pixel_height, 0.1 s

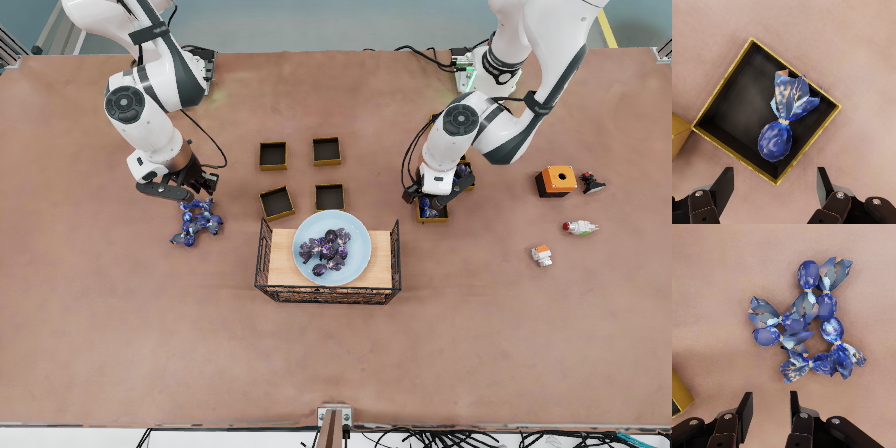R -375 819 407, 0 100 1, -98 0 19, 35. L 227 903 431, -3 100 2, -79 -1 -61, 73. Camera 934, -2 94 35, 100 2 0

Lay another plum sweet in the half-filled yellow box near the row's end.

R199189117500482500499 L421188078497497498499
